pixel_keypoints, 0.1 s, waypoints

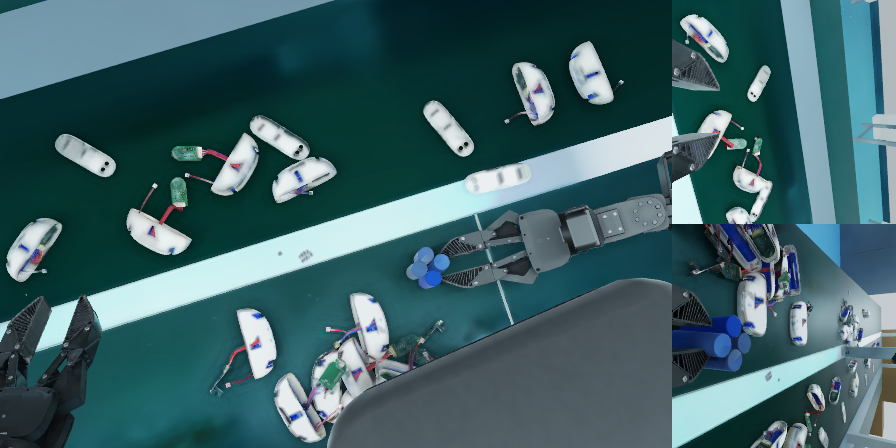R 150 53 795, -88 29 38, -25 -96 15, 22. L -294 92 631, -2 -70 71, 100 -4 -2, 42. Camera 837, 0 -16 -99

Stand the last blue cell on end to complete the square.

R698521498613574501606542499 L190781500260625500200628500
